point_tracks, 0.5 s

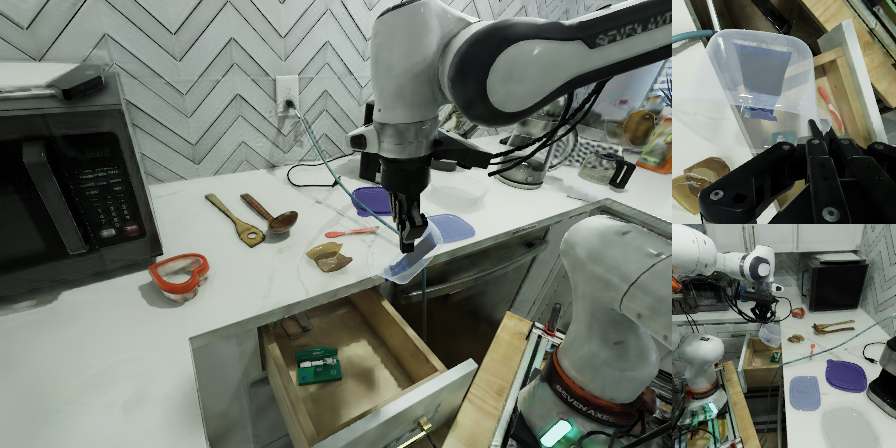R 121 36 553, 13 85 51, 12 49 -86, 5. Camera 468, 5 -84 -54
0: (405.6, 180.1, 0.493)
1: (404.6, 241.1, 0.564)
2: (409.1, 249.2, 0.543)

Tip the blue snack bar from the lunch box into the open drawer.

0: (420.5, 225.5, 0.432)
1: (406.4, 285.4, 0.507)
2: (410.9, 294.9, 0.491)
